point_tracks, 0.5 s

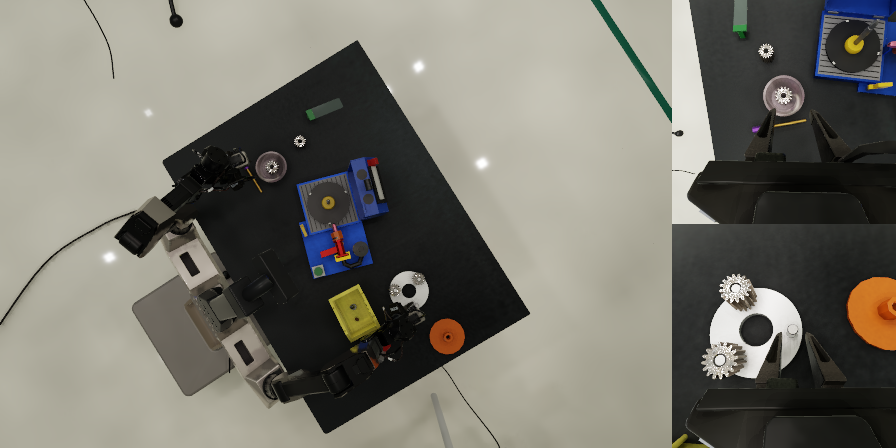R 273 295 1413, 64 -36 68, 52 85 -4, 34. L -276 -179 1299, 63 -21 75, 36 93 -5, 50. Camera 1459, 0 -6 -100
0: (395.0, 326.0, 1.332)
1: (409.4, 301.2, 1.414)
2: (417.6, 314.4, 1.412)
10: (219.3, 172.8, 1.210)
11: (254.6, 178.8, 1.298)
12: (247.0, 158.7, 1.301)

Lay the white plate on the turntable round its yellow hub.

0: (397.2, 323.6, 1.341)
1: (411.6, 299.1, 1.423)
2: (419.6, 312.1, 1.420)
10: (219.3, 172.7, 1.209)
11: (254.6, 178.8, 1.298)
12: (247.0, 158.5, 1.301)
